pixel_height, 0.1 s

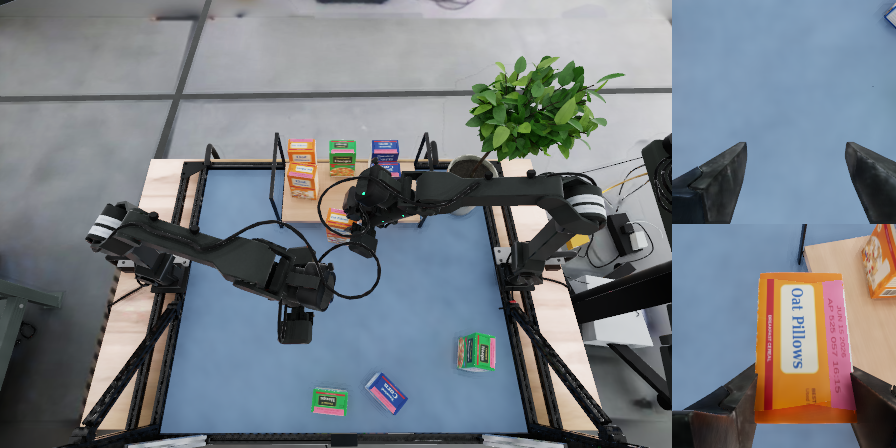R 33 740 342, -59 79 14, 22 -1 98, 38. L -55 733 152, 32 95 -1, -2 -1 -100, 53. Camera 920, 0 91 41, 100 0 0

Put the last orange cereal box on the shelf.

R333208187500491501494 L311336180501504494501
